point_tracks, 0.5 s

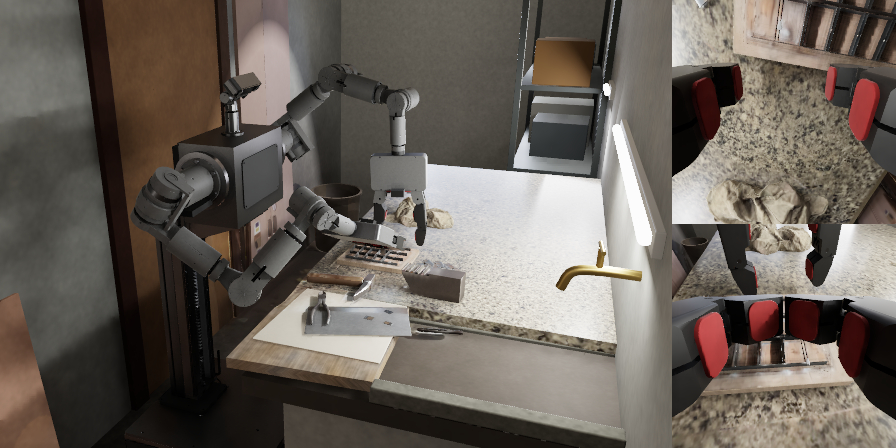R 157 61 1979, 42 17 89, 89 12 -45, 1. L 212 50 2089, 6 94 33, -96 -4 27, 106. Camera 798, 0 -94 -34
0: (372.2, 237.7, 1.872)
1: (383.4, 243.0, 1.983)
2: (389.7, 244.0, 1.974)
10: (399.8, 204.6, 2.049)
11: (381.8, 238.5, 2.106)
12: (419.8, 240.3, 2.072)

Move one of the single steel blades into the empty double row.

0: (376.2, 237.7, 1.869)
1: (387.5, 243.4, 1.980)
2: (393.4, 244.3, 1.971)
10: (399.4, 205.9, 2.051)
11: (381.3, 239.4, 2.109)
12: (419.1, 241.5, 2.075)
